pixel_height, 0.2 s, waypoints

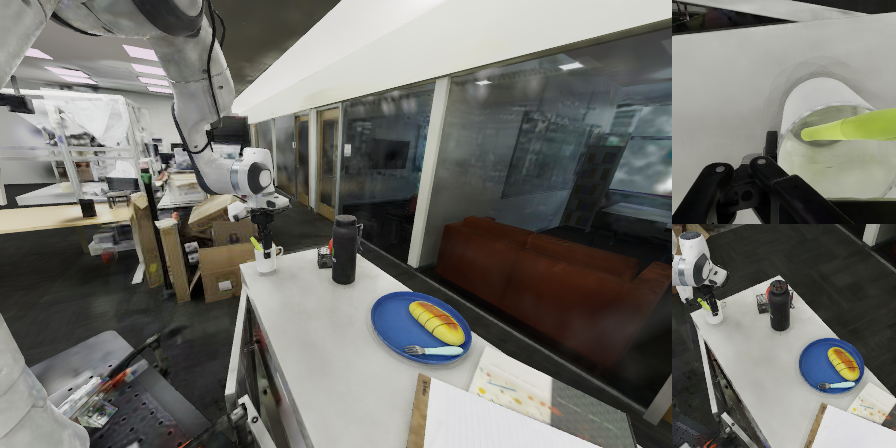R -232 369 738, 1 100 0, -42 1 91, 73. Camera 446, 1 32 95, 100 -4 0

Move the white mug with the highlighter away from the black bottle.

R266255063500500501460
